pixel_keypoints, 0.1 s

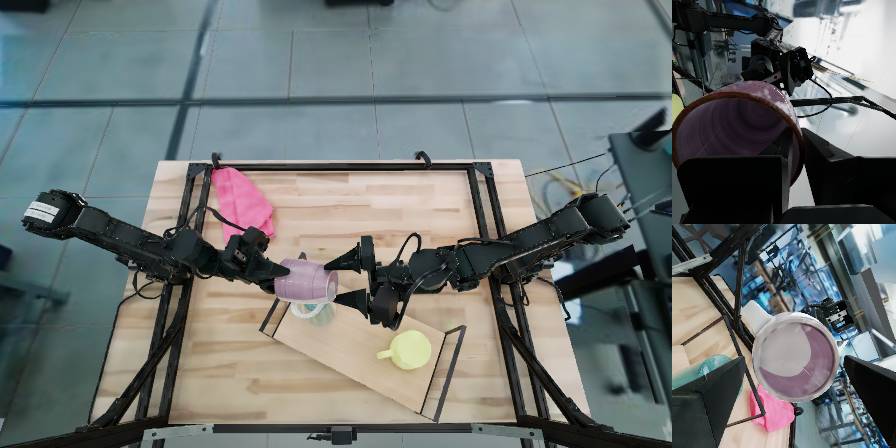R -4 113 641, -99 8 14, -14 -82 -56, 80. L -97 93 633, 94 7 -35, -27 -48 -83, 6. Camera 937, -1 -42 -91

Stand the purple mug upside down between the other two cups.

R554583501496617503487558498 L397561499447569502451574493
